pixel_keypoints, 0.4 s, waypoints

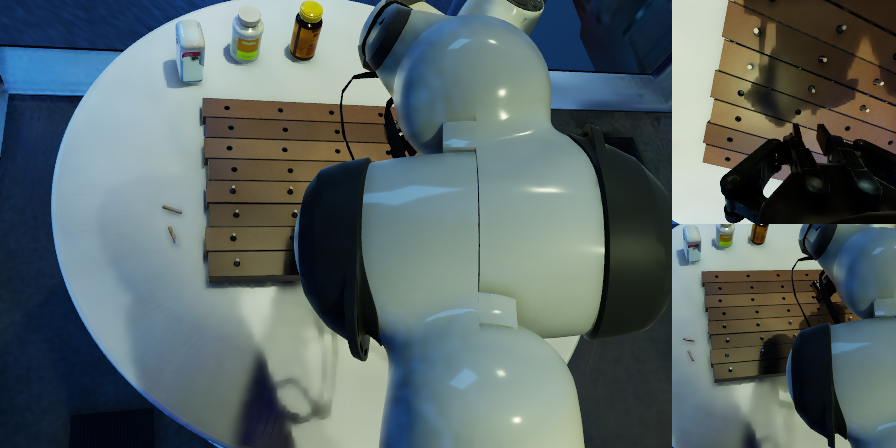R 110 -118 994, -28 43 86, -86 28 -42, 26. Camera 850, 21 -48 -85

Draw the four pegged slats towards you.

R543354468537424468506423474
